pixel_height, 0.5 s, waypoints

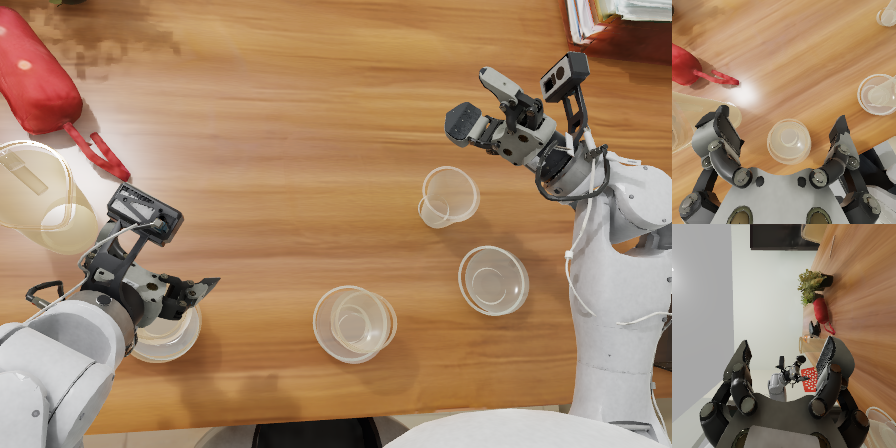R 271 572 359, -82 0 57, 0 100 0, 96. L -83 684 164, 29 70 65, 90 2 -43, 120. Camera 864, 18 94 30, 98 -18 0

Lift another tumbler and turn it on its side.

R465094292500500500499 L153304142486523506501
